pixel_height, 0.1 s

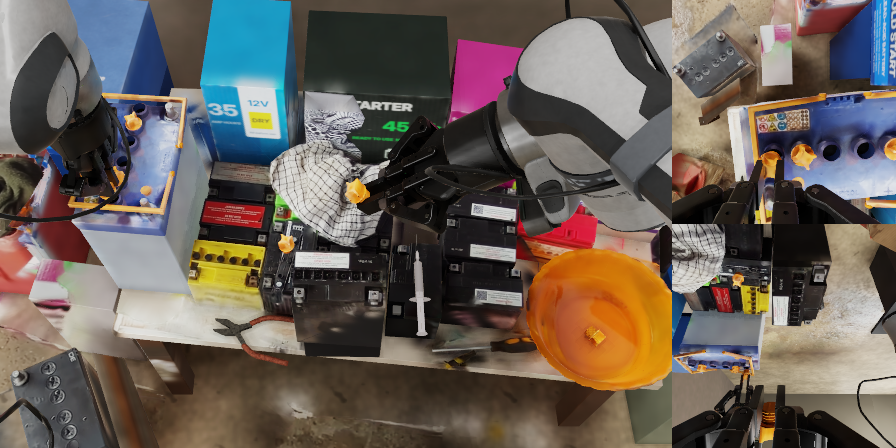R 34 682 420, -76 65 0, 0 0 -100, 14. L -299 805 519, 0 100 1, 18 -1 98, 13. Camera 1049, -1 87 49, 100 1 0

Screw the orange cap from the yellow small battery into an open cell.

R371197367500500500486 L109186234500500500487
